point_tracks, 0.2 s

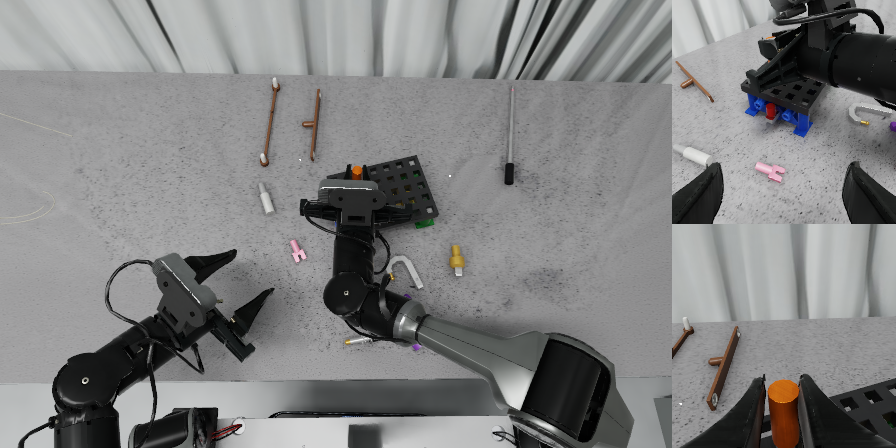R 34 -81 700, 5 -84 54, 100 4 -3, 16. L -122 71 595, 64 -49 60, 71 67 -22, 68. Camera 740, 0 -37 -93
0: (355.0, 237.1, 0.635)
1: (345.9, 173.2, 0.701)
2: (368.2, 174.0, 0.699)
10: (171.1, 331.3, 0.524)
11: (268.6, 298.5, 0.586)
12: (225.8, 253.9, 0.605)

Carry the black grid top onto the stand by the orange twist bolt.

0: (351.9, 238.0, 0.637)
1: (346.6, 173.5, 0.701)
2: (359.0, 173.8, 0.700)
10: (171.1, 331.3, 0.524)
11: (268.6, 298.6, 0.586)
12: (225.7, 253.8, 0.605)
